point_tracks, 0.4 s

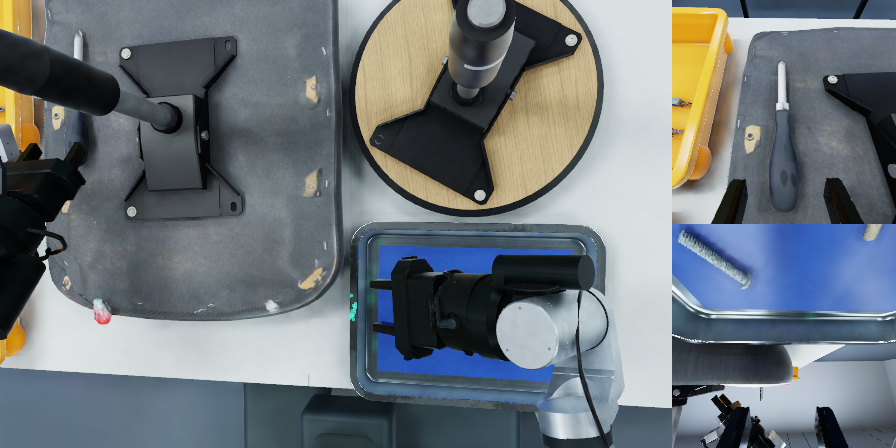R 60 107 773, -66 3 75, 7 100 2, 43. L -388 -99 819, 12 -75 65, 98 1 -18, 55. Camera 866, -18 5 -98
0: (456.5, 313.4, 0.682)
1: (380.4, 281.7, 0.772)
2: (383.7, 329.7, 0.774)
10: (13.6, 216.7, 0.741)
11: (79.7, 152.1, 0.813)
12: (31.1, 152.8, 0.826)

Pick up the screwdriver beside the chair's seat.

0: (456.5, 313.4, 0.682)
1: (380.4, 281.6, 0.772)
2: (383.7, 329.8, 0.774)
10: (25.2, 209.2, 0.763)
11: (88.7, 147.1, 0.835)
12: (41.0, 147.8, 0.848)
